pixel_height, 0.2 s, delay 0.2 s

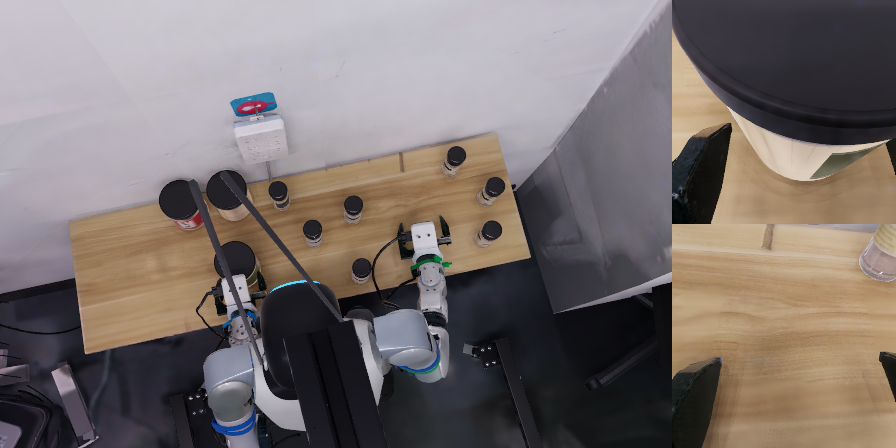R 185 1473 342, -6 48 88, 98 -15 15, 80. L -208 1447 215, -15 56 81, 98 0 18, 76. Camera 1507, 0 97 23, 100 0 0

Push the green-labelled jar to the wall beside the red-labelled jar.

R421224034 L223271062500482499499
